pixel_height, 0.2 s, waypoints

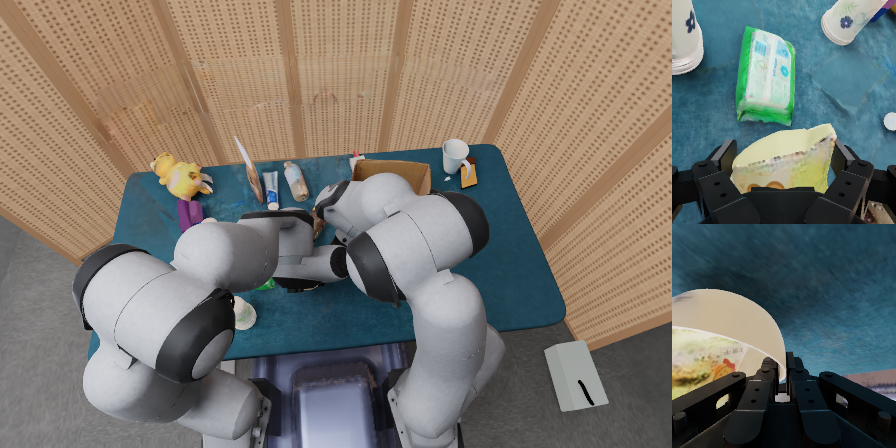R -62 1061 422, -51 70 -50, 77 13 -62, 6. L -165 1025 444, -51 81 31, -2 -36 93, 77. Camera 1120, -1 86 50, 100 2 0

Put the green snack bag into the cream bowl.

R322280060500500500494 L285267094503500500507
